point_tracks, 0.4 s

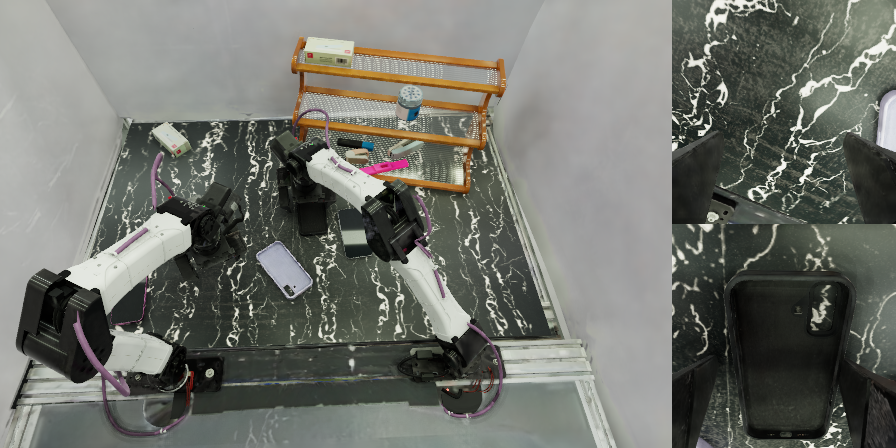R -75 -52 1060, -5 20 98, 99 -11 7, 90. L -274 90 898, -26 24 94, 85 -41 34, 90. Camera 898, 1 -52 -86
0: (307.0, 192.3, 0.943)
1: (287.6, 207.0, 1.057)
2: (328.4, 202.6, 1.064)
10: (213.6, 254.9, 0.786)
11: (238.0, 253.1, 0.917)
12: (191.9, 274.9, 0.880)

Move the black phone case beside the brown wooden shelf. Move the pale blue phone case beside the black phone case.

0: (306.4, 188.1, 0.923)
1: (286.7, 204.3, 1.036)
2: (328.8, 199.4, 1.044)
10: (184.3, 257.2, 0.777)
11: (219.5, 255.6, 0.905)
12: (170.3, 272.7, 0.880)
